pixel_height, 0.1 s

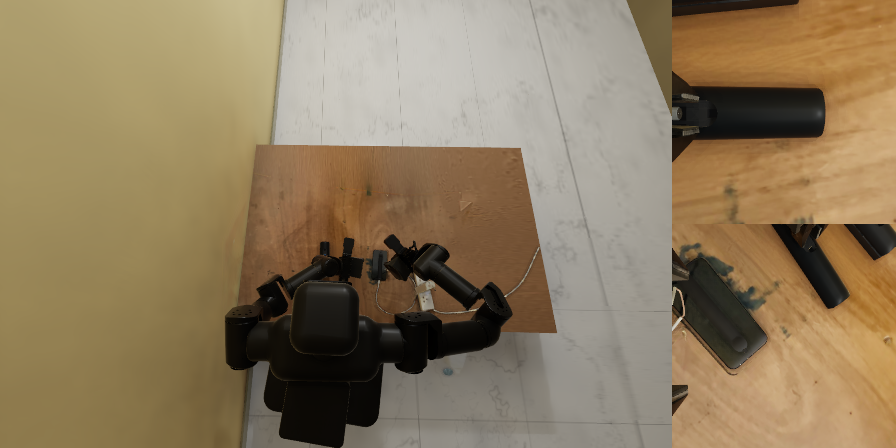R 254 1342 258, -24 94 23, 71 1 70, 71. L 43 1472 257, 5 96 26, 98 0 -18, 16. Camera 1509, 0 95 30, 100 1 0

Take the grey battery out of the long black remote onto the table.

R392258167500500500501 L346263037500500500507
